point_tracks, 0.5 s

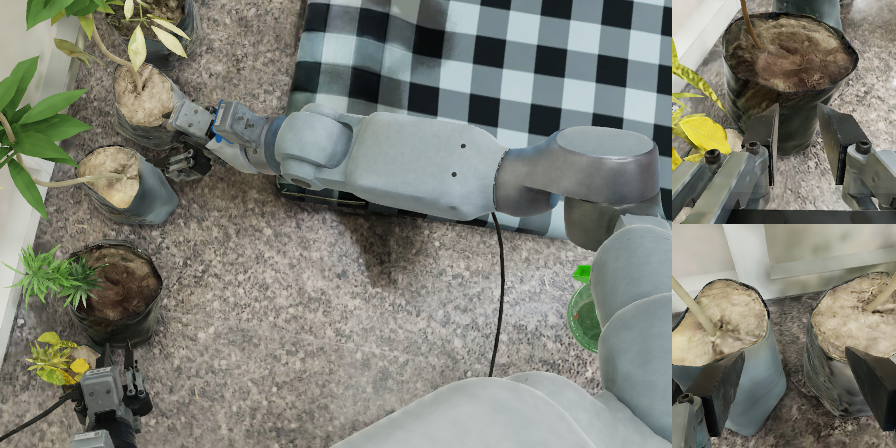R -254 -122 1250, -77 -10 63, 30 -93 22, 69. L -292 166 1169, -15 -61 78, 98 -18 5, 26. Camera 1329, 0 -23 -97
0: (216.0, 141.9, 1.175)
1: (147.8, 167.2, 1.241)
2: (169.0, 111.0, 1.260)
10: (113.5, 418.6, 1.076)
11: (134.6, 345.2, 1.170)
12: (100.6, 351.6, 1.168)

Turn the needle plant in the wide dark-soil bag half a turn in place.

0: (216.5, 162.3, 1.162)
1: (157.3, 197.5, 1.229)
2: (157.0, 164.9, 1.239)
10: (102.0, 423.2, 1.080)
11: (99.4, 356.2, 1.175)
12: (85.4, 362.3, 1.173)
